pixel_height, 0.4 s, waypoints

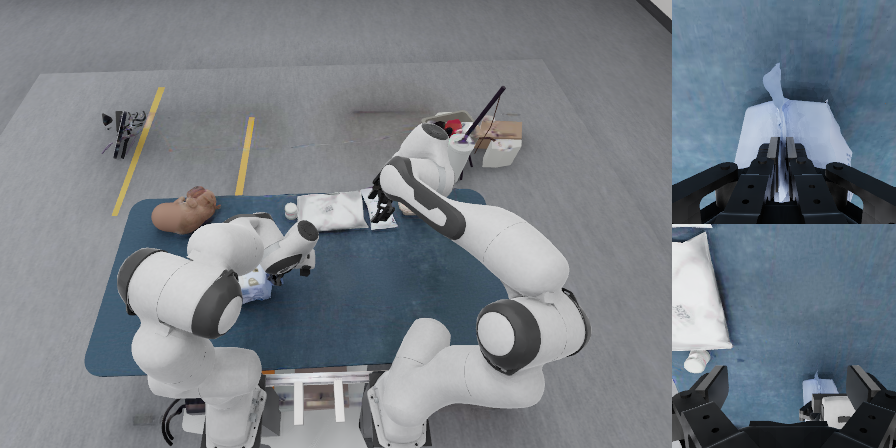R 119 897 661, -36 93 0, 6 2 -100, 81. L -212 1150 558, -43 90 1, 4 3 -100, 4. Camera 1258, 1 83 56, 100 -1 0

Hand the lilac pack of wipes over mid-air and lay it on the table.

R375211358498499498500 L273278093496498504496
